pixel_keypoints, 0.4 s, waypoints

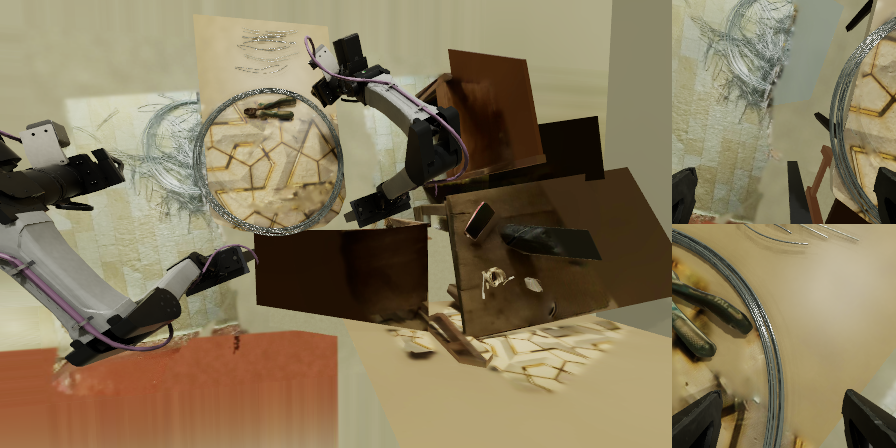R -46 -429 766, -56 -36 75, 67 -72 15, 61. L -510 -111 521, -25 -37 89, 93 -35 12, 90. Camera 875, 13 -4 -99

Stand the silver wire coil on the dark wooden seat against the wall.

R498315640470326617480303610
